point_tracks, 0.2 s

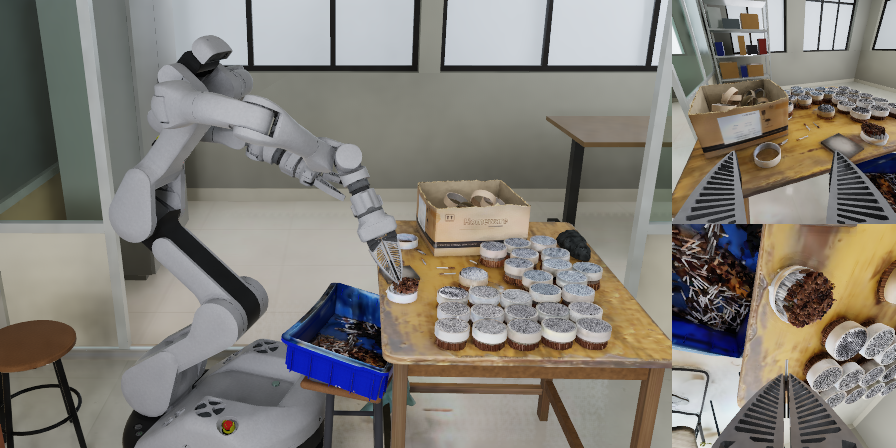R 158 138 1784, 38 92 -8, 92 -37 11, 3. L 40 -106 2213, 88 46 -15, -33 34 -88, 119. Camera 843, 0 -94 -34
0: (378.9, 234.5, 1.794)
1: (392.8, 278.9, 1.783)
2: (400.9, 275.4, 1.785)
10: (315.8, 174.5, 2.231)
11: (341.5, 197.7, 2.151)
12: (354.9, 184.9, 2.274)

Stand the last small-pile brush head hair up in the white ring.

0: (375.0, 230.9, 1.816)
1: (392.9, 273.0, 1.798)
2: (399.4, 269.7, 1.803)
